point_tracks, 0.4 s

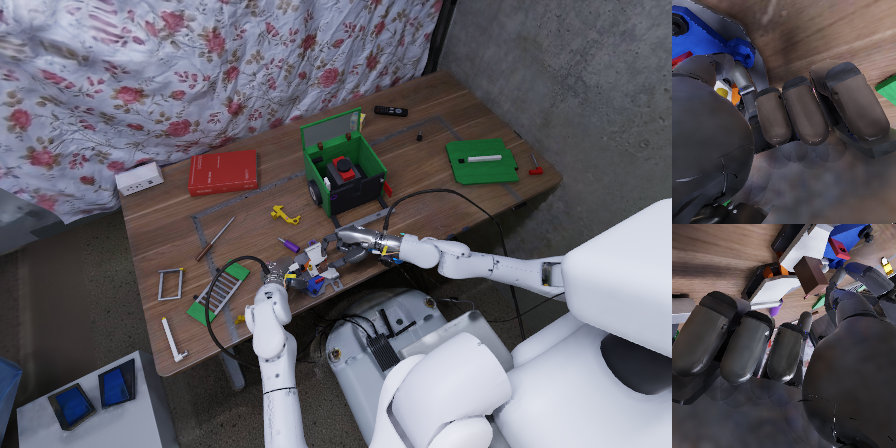R -24 104 968, -62 66 42, 48 74 -46, 27, tips -63 -143 231, -62 -179 230, -25 -142 141, -5 -144 132, 11 -151 128. L -95 169 984, 37 53 76, -64 -45 62, 0, tips -62 159 209, -64 169 214, -35 149 126, -22 154 116, -3 163 109. Camera 963, 0 -51 -86
0: (354.1, 232.9, 0.917)
1: (324.1, 253.2, 0.979)
2: (331.6, 265.9, 0.957)
3: (-0.063, -0.143, 0.231)
4: (-0.062, -0.179, 0.230)
5: (-0.025, -0.142, 0.141)
6: (-0.005, -0.144, 0.132)
7: (0.011, -0.151, 0.128)
10: (284.7, 262.9, 0.893)
11: (302.3, 278.9, 0.990)
12: (306.2, 282.6, 0.978)
13: (-0.062, 0.159, 0.209)
14: (-0.064, 0.169, 0.214)
15: (-0.035, 0.149, 0.126)
16: (-0.022, 0.154, 0.116)
17: (-0.003, 0.163, 0.109)

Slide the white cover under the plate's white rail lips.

0: (349.8, 206.9, 0.878)
1: (318.7, 229.1, 0.941)
2: (326.6, 242.5, 0.919)
3: (-0.062, -0.144, 0.231)
4: (-0.061, -0.179, 0.230)
10: (284.7, 260.7, 0.873)
11: (302.9, 277.9, 0.969)
12: (306.9, 281.6, 0.957)
